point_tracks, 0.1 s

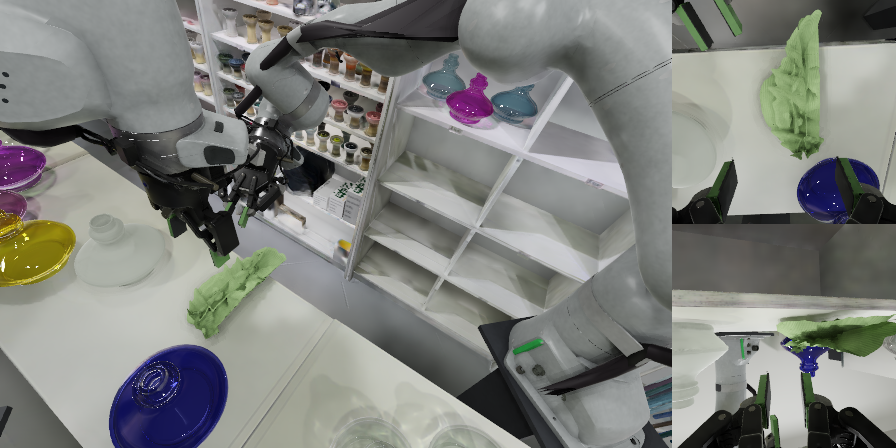R -202 -11 617, -26 91 -33, 96 24 -10, 30. L -205 35 470, -10 69 72, 83 46 -32, 88. Camera 538, 10 -68 -72
0: (256.1, 168.1, 0.657)
1: (223.5, 215.7, 0.620)
2: (246.8, 221.8, 0.615)
10: (180.7, 186.1, 0.384)
11: (226.6, 264.6, 0.453)
12: (178.2, 230.7, 0.488)

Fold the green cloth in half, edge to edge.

0: (255.5, 168.1, 0.658)
1: (222.9, 215.5, 0.622)
2: (245.9, 221.7, 0.617)
10: (180.7, 186.1, 0.384)
11: (226.5, 264.6, 0.453)
12: (178.3, 230.7, 0.488)
